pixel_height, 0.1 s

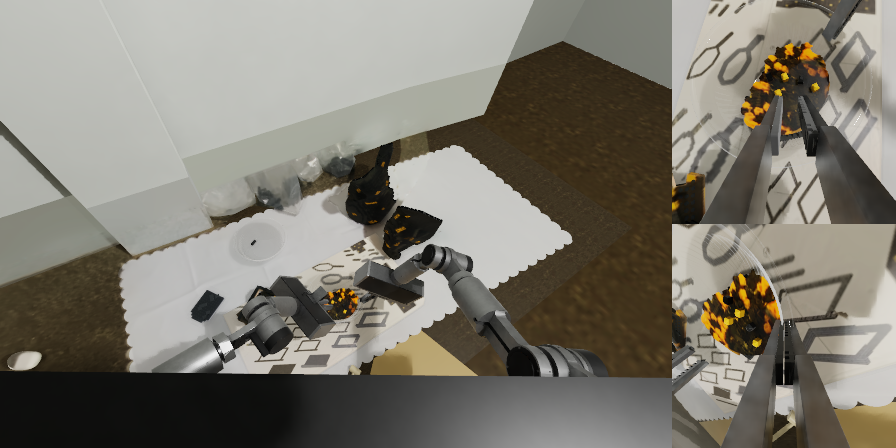R 90 867 370, -38 92 7, 91 39 -16, 1. L -14 845 346, 43 83 36, 65 0 -76, 13. Base. Camera 927, 1 80 59, 100 -1 0

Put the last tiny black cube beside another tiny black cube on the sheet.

R365300058500500499499 L336306065499498500499 B500500500
